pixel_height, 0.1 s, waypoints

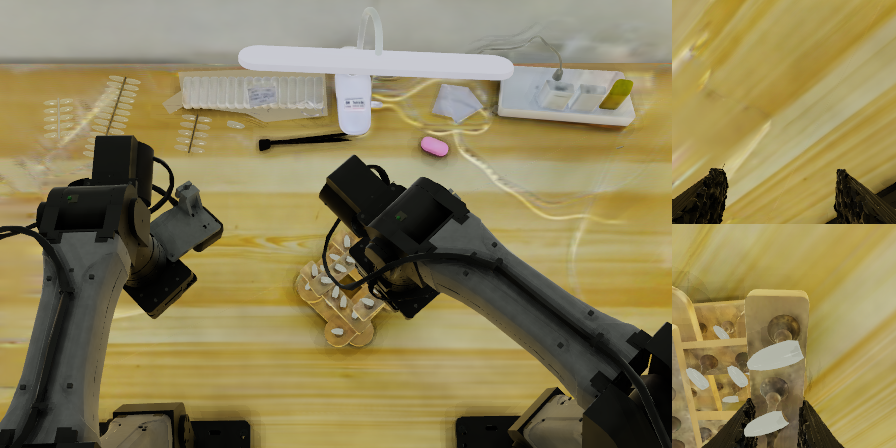R 69 855 189, 0 100 0, 65 1 -76, 21. L -216 855 192, 0 100 -1, 72 -1 -70, 54. Camera 967, 0 96 30, 100 0 0

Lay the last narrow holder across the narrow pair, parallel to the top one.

R379286121499490499489 L159281112500499500501
